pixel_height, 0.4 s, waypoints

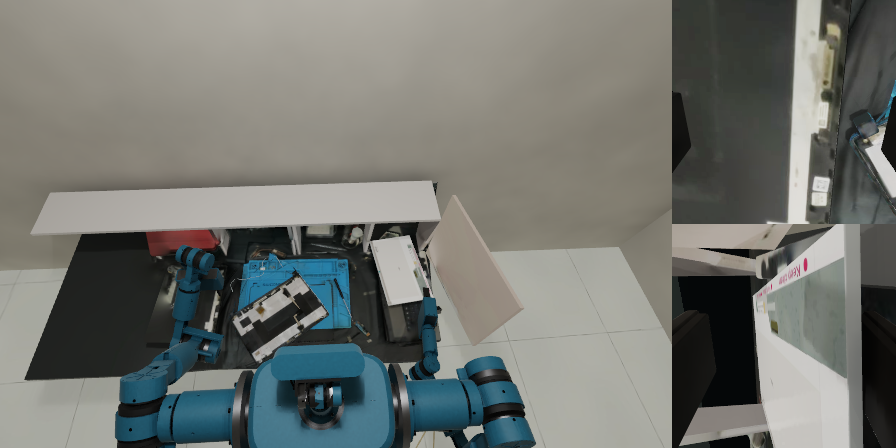R 361 1332 528, 12 33 94, -1 95 -33, 47. L -472 1285 517, -2 100 -3, 100 2 6, 72. Camera 1400, 1 84 54, 100 -1 0

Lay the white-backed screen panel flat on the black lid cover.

R425295074507500498467 L209292117500500500500
